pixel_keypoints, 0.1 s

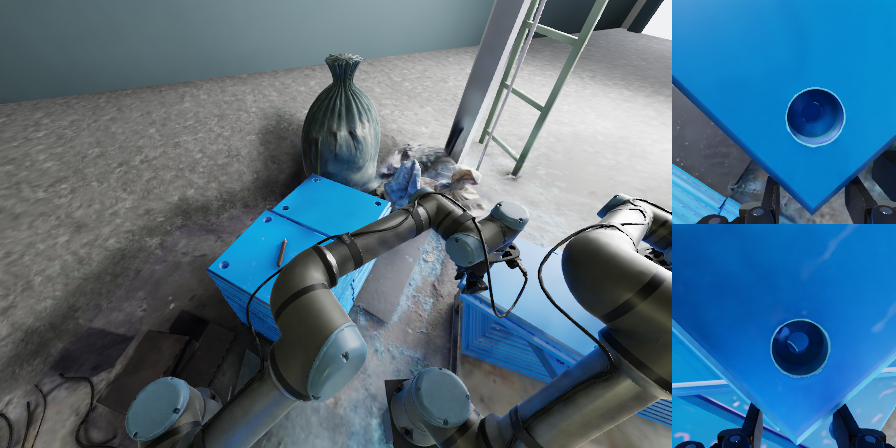R 888 201 849, -3 68 73, -11 -73 68, 50. L 390 186 848, 0 68 73, 12 73 -68, 46. Camera 1236, 1 -68 -73

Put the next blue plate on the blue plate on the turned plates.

R821565499791607511781589487 L643557494631598508627584482
